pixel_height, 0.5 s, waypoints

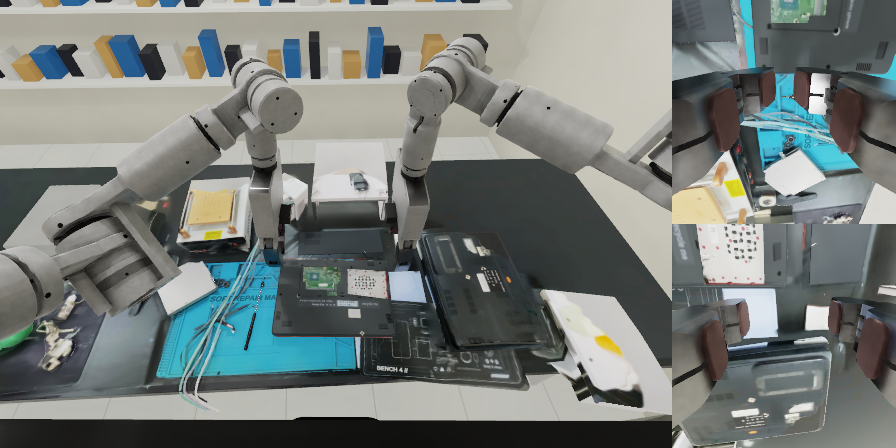R 163 680 486, 6 99 10, 2 -10 99, 98. L -148 685 456, -4 100 -8, -2 -8 -100, 30. Base. Camera 786, 0 77 64, 100 0 0

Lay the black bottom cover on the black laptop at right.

R403283080489502501499 L264290076488502501499 B500500500
